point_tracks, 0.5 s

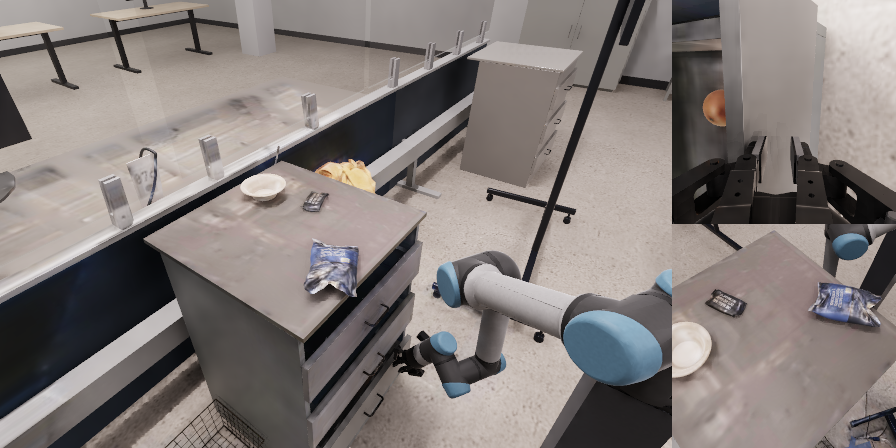R 235 529 1481, -39 53 75, 70 70 -13, 21. Camera 1511, -2 -81 -59
0: (416.9, 357.4, 1.390)
1: (395.4, 362.3, 1.483)
2: (403.3, 370.5, 1.478)

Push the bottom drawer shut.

0: (415.1, 355.2, 1.395)
1: (393.7, 360.0, 1.488)
2: (401.6, 368.2, 1.483)
